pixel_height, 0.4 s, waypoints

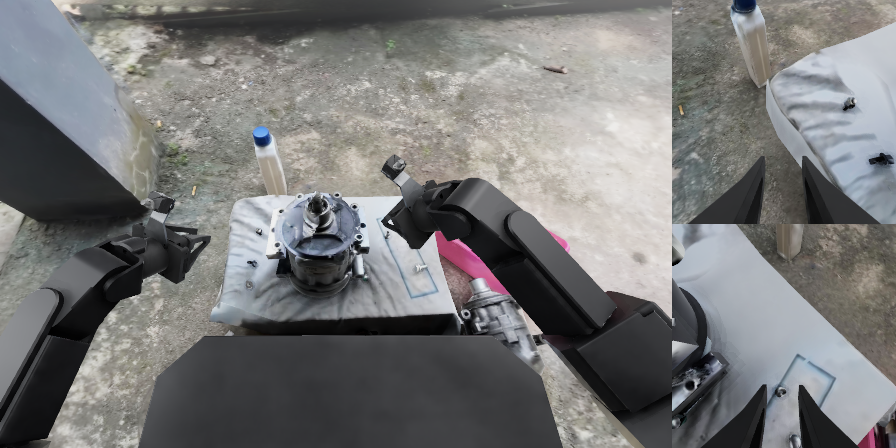R 105 471 282, -43 81 39, 67 0 74, 24. L -251 493 253, 35 65 67, 89 0 -46, 29. Base. Camera 771, 0 87 50, 100 -1 0

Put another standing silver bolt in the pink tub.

R388230269500499502501 L199237278500500500501 B500500500
